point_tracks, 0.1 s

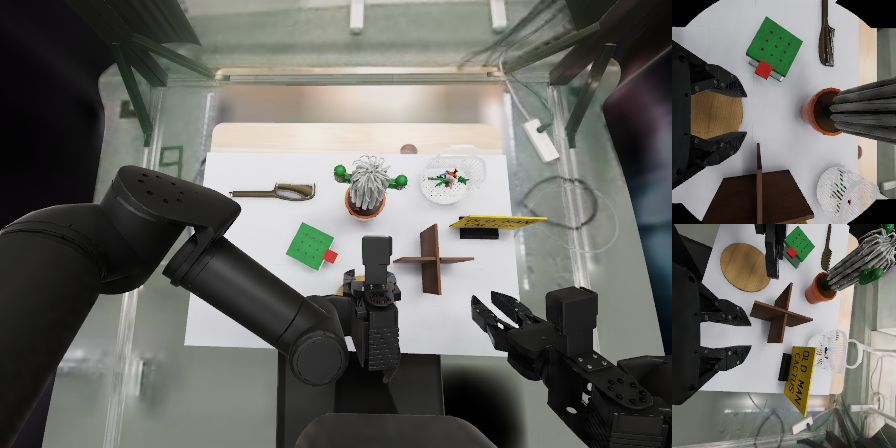R 288 145 550, -11 -28 95, 98 -20 5, 34. L 71 114 651, 4 -16 99, 100 0 -4, 60. Camera 729, -3 -19 -98
0: (537.6, 343.6, 0.436)
1: (475.1, 303.9, 0.549)
2: (502.4, 297.9, 0.552)
10: (372.1, 296.7, 0.532)
11: (385.8, 275.2, 0.649)
12: (350.0, 274.9, 0.653)

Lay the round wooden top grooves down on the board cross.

0: (538.9, 377.7, 0.466)
1: (478.7, 329.2, 0.575)
2: (505.2, 322.1, 0.577)
10: (371.5, 296.8, 0.534)
11: (385.4, 275.4, 0.650)
12: (349.6, 274.8, 0.654)
